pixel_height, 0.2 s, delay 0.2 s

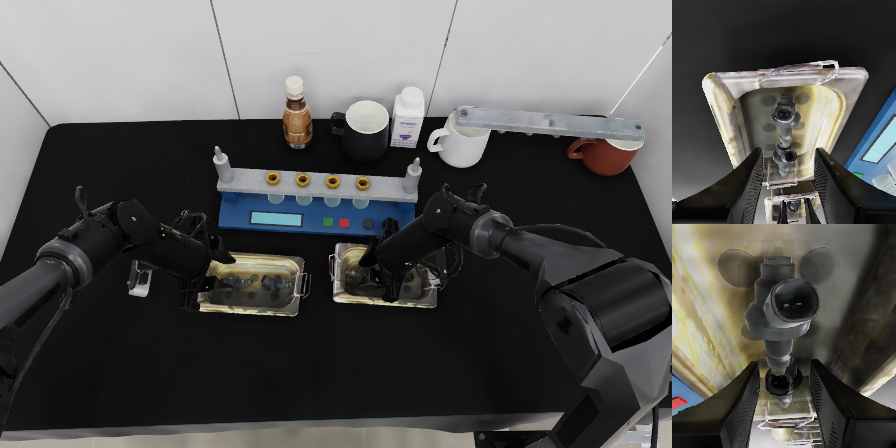R 66 733 313, -49 87 -2, -6 -6 -100, 38. L -168 685 292, 44 89 11, 1 -12 99, 38. Camera 755, 1 87 49, 100 -2 0

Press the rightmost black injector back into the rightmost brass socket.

R374269046504502498501 L225274070500500500501
